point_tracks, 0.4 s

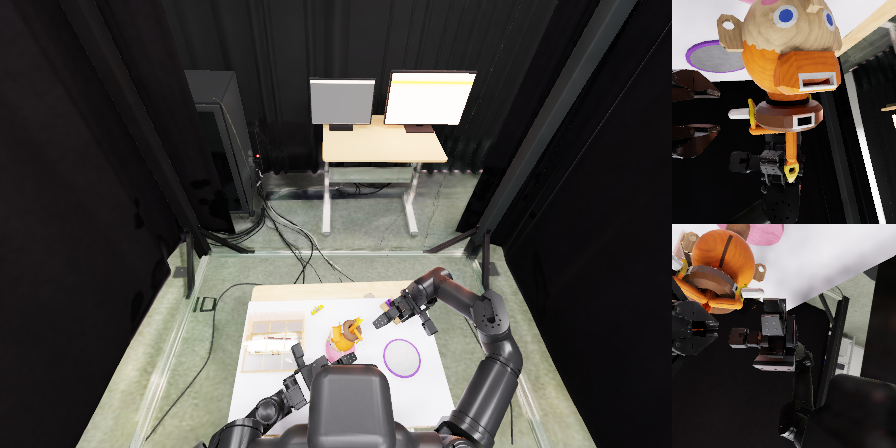R 145 351 1009, -86 48 -19, -5 -44 -90, 0. L 51 466 999, 83 -30 48, 24 -58 -78, 26. Camera 1211, 2 -68 -73
0: (405.1, 305.9, 1.032)
1: (377.1, 324.5, 1.018)
2: (377.6, 323.8, 1.001)
10: (321.2, 377.3, 0.942)
11: (352.5, 356.8, 0.982)
12: (348.8, 359.6, 1.017)

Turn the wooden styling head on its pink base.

0: (405.7, 305.4, 1.033)
1: (377.7, 324.1, 1.020)
2: (378.1, 323.4, 1.002)
10: (320.1, 379.0, 0.939)
11: (351.6, 358.3, 0.978)
12: (347.8, 361.1, 1.014)
